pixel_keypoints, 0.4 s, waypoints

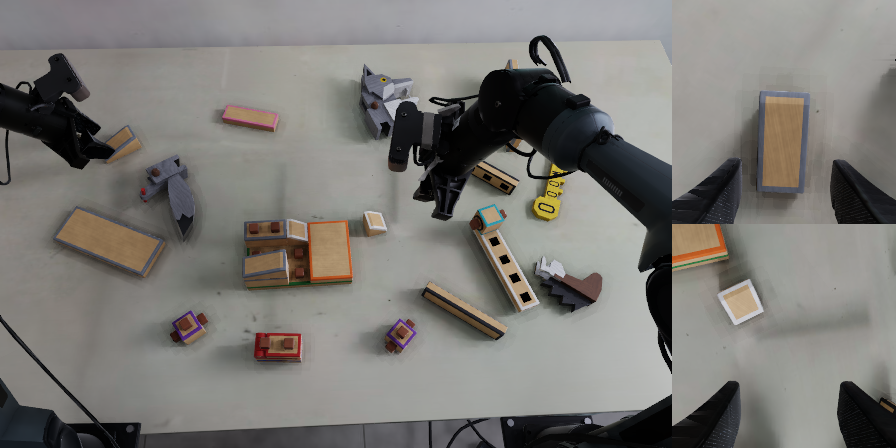R 126 -67 688, -25 26 93, 18 -93 31, 51. L -391 -139 798, 38 14 91, 58 74 -35, 50. Camera 717, 2 -44 -90

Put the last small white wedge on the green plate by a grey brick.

R602386553569487531562418540 L197339513276396512257350512
